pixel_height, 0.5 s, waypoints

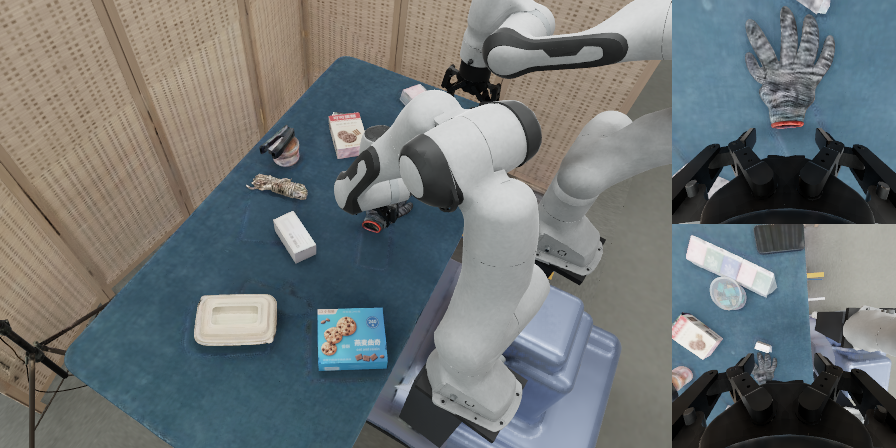R 338 872 980, 2 100 0, 80 -2 -60, 85. L 102 1123 809, 1 100 0, 86 0 -50, 85. Camera 1176, 0 82 57, 100 0 0

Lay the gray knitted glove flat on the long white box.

L373222023500500500501
